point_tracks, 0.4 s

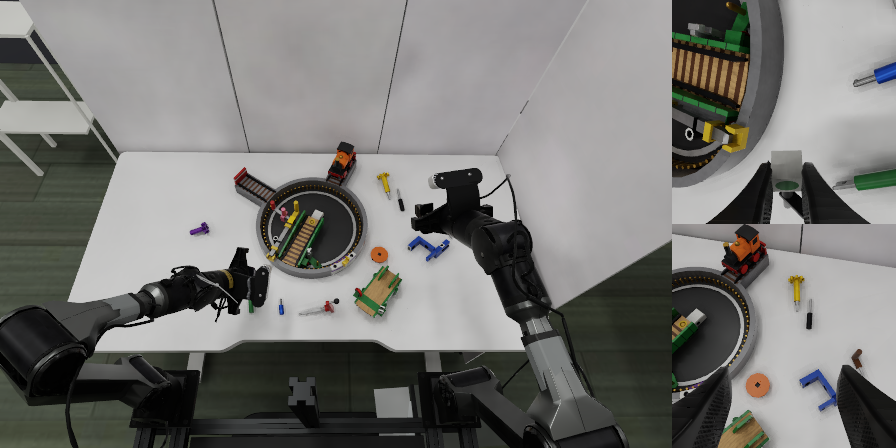R 191 -32 744, -19 -27 94, 98 -16 15, 59. L -190 126 908, 31 4 95, -14 99 0, 15. Camera 939, 3 -51 -86
0: (467.2, 224.4, 0.630)
1: (416.1, 210.8, 0.738)
2: (454.7, 204.3, 0.750)
10: (225.2, 283.0, 0.794)
11: (254.0, 285.2, 0.908)
12: (256.0, 270.5, 0.908)

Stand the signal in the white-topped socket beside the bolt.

0: (467.1, 224.3, 0.631)
1: (416.0, 210.8, 0.738)
2: (454.8, 204.2, 0.750)
10: (230.3, 276.3, 0.796)
11: (264.4, 270.2, 0.906)
12: (262.5, 261.9, 0.906)
